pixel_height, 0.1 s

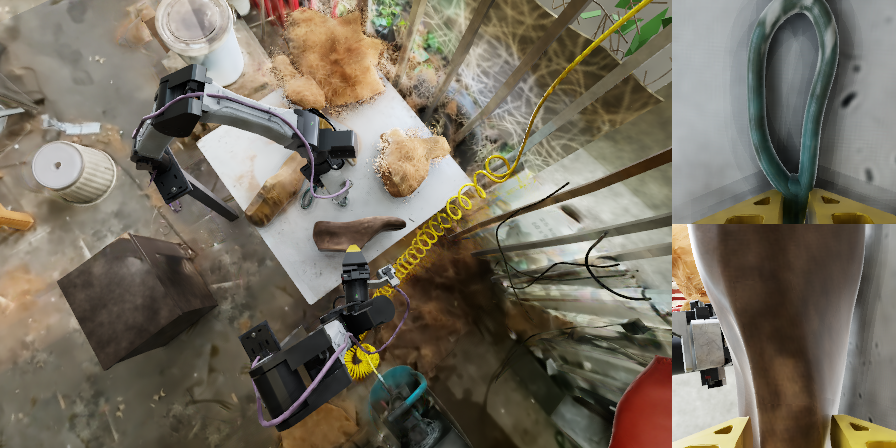R 44 852 92, -5 29 96, 7 96 -28, 31. L -20 898 291, 18 96 -20, -79 3 -61, 10. Camera 912, 0 98 19, 100 0 0

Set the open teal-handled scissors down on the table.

R354252060500500500469 L328190021487516495490
